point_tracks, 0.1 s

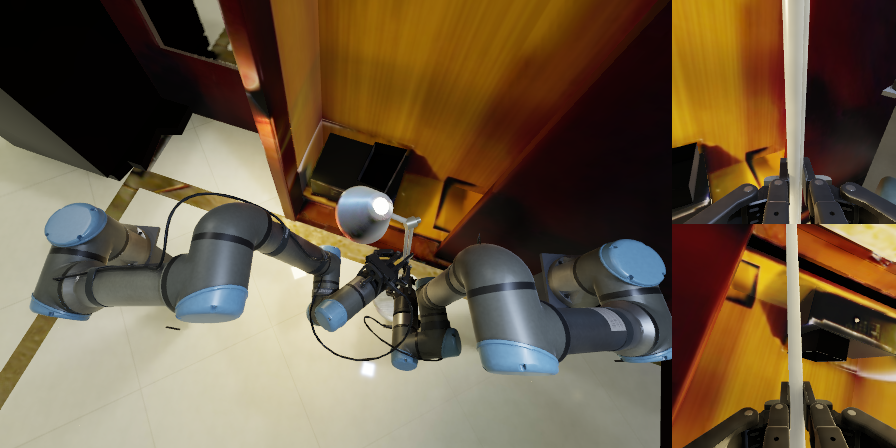R 240 170 1212, 15 -68 71, -97 5 26, 14. L 205 89 1024, 74 -46 49, 65 67 -36, 14. Camera 1545, 1 -37 -93
0: (405.8, 303.5, 1.127)
1: (411.4, 273.8, 1.208)
2: (401.4, 273.9, 1.217)
10: (378.8, 276.7, 0.965)
11: (411.5, 258.8, 1.018)
12: (402.9, 250.6, 1.030)

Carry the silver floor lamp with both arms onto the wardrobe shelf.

0: (406.0, 298.2, 1.127)
1: (410.3, 269.0, 1.209)
2: (404.3, 268.9, 1.214)
10: (379.7, 268.6, 0.965)
11: (411.3, 250.2, 1.019)
12: (406.4, 245.3, 1.026)
